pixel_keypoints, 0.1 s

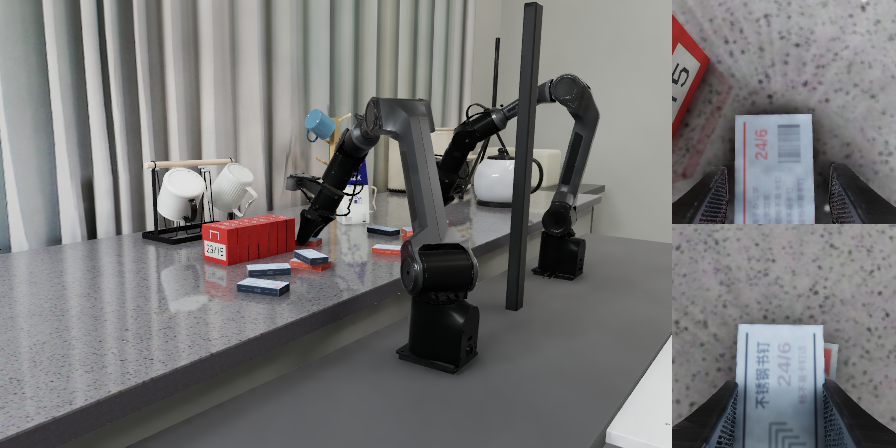R 247 -36 1480, -31 75 58, 82 -10 56, 35. L -65 26 1237, -47 84 28, 30 -14 94, 51. Camera 261, 1 -98 -17

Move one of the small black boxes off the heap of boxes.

R612425500587480502599478498 L496449500477515502465523496
